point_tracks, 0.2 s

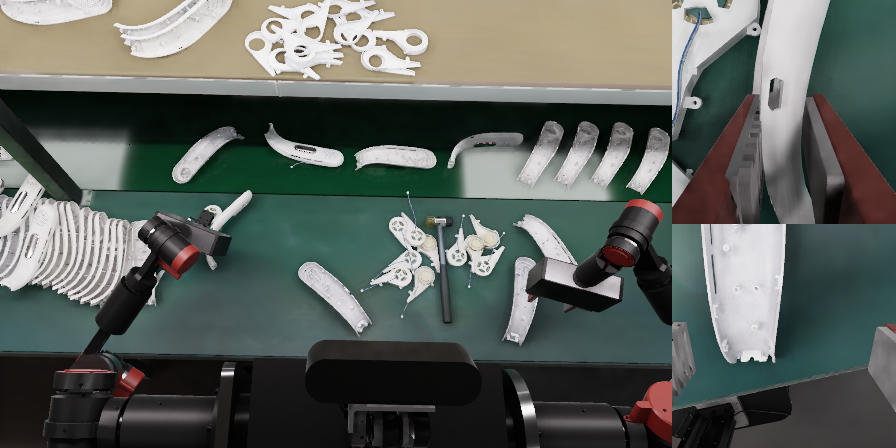R 429 155 1105, -1 38 92, 96 26 -10, 66. L -282 28 1240, 12 6 99, 93 35 -13, 13. Camera 1202, 1 -38 -92
0: (574.0, 284.4, 0.995)
1: (528.5, 295.3, 1.110)
2: (570.9, 307.2, 1.101)
10: (190.6, 234.2, 1.121)
11: (217.6, 238.9, 1.237)
12: (204.5, 233.8, 1.242)

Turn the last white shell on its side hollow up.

0: (574.0, 284.4, 0.994)
1: (528.5, 295.3, 1.110)
2: (570.9, 307.2, 1.101)
10: (192.2, 234.3, 1.117)
11: (216.5, 238.0, 1.234)
12: (208.5, 234.9, 1.237)
